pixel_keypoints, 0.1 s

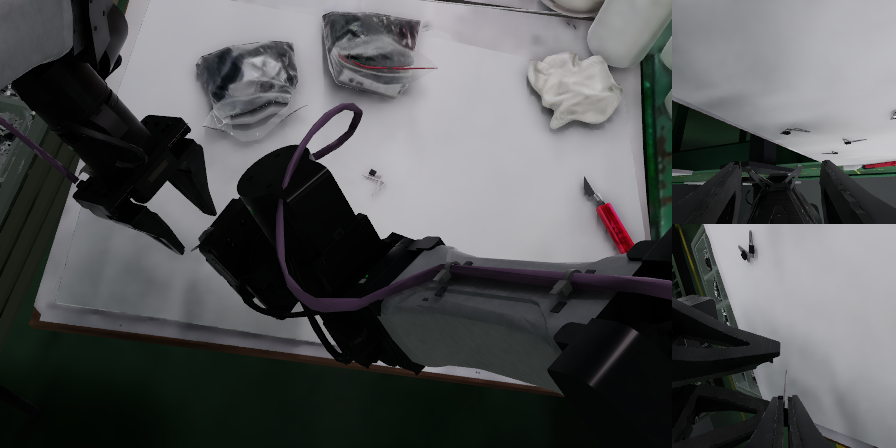R -111 15 700, -66 -12 74, 51 65 56, 2. L -135 1 710, 49 65 58, 56 -75 36, 41. Camera 720, 4 -41 -91

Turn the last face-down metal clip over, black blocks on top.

R458553498370514499383528497 L247334477356444481317513483
